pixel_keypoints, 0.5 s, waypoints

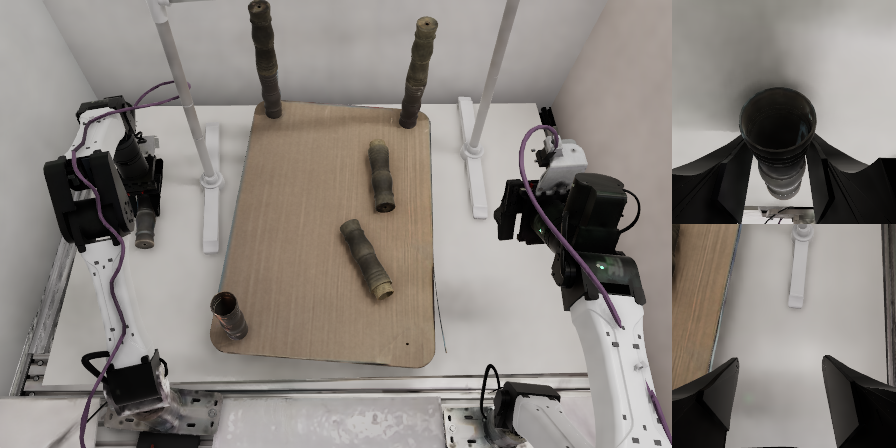R 305 -23 829, -9 -48 87, 100 -7 6, 67. L -417 -33 1101, 0 56 83, 99 -11 7, 40. Camera 961, 1 -50 -87

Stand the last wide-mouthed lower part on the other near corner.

R716536500658482500707477500 L271374360298408390288410392
